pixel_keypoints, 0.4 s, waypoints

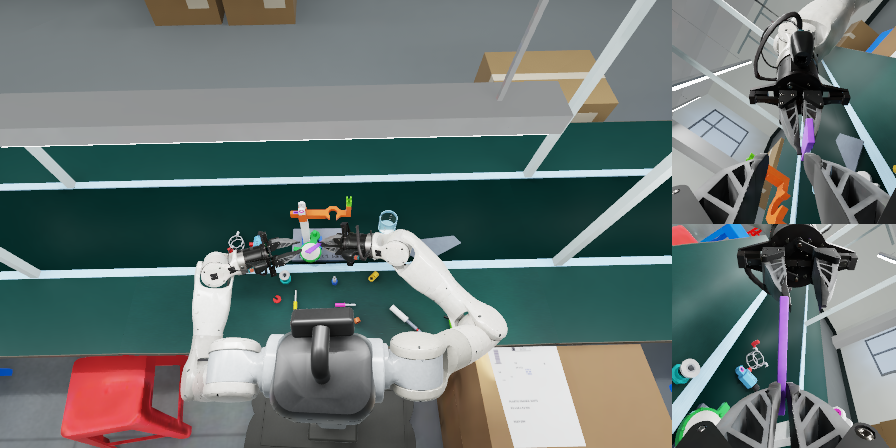R -42 61 1231, -92 -1 39, -17 -89 -42, 6. L -124 71 1192, 96 -23 14, 15 90 40, 26. Camera 1395, -1 -50 -86

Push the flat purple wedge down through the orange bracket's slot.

R526524499491523494490516497 L424545499464542495462526497
